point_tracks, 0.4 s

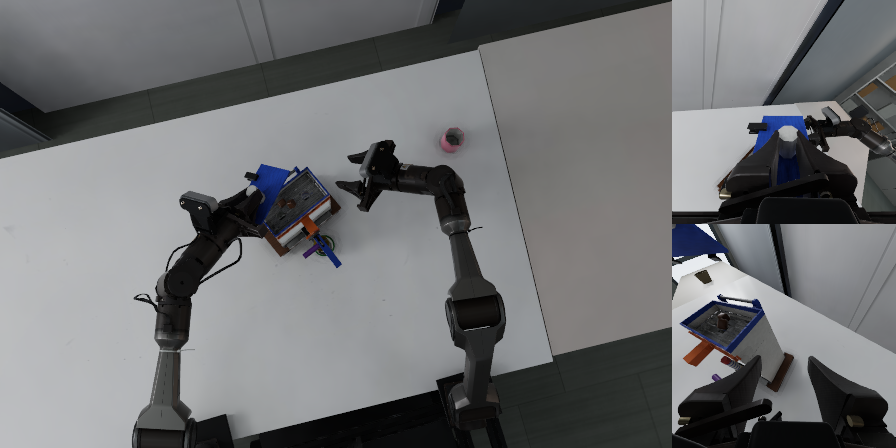R 27 -111 1343, -82 -14 56, 38 -86 34, 61. L -157 -55 1190, 53 -72 46, 80 24 -56, 22. Camera 1499, 0 -15 -99
0: (398.1, 177.2, 1.276)
1: (341.8, 187.8, 1.329)
2: (355.8, 156.3, 1.357)
10: (213.8, 240.9, 1.135)
11: (261.1, 197.0, 1.178)
12: (245.1, 192.4, 1.202)

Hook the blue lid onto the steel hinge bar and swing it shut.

0: (398.1, 177.3, 1.276)
1: (341.9, 187.8, 1.329)
2: (355.7, 156.5, 1.357)
10: (229.9, 230.6, 1.155)
11: (285.2, 198.8, 1.190)
12: (279.6, 194.8, 1.204)
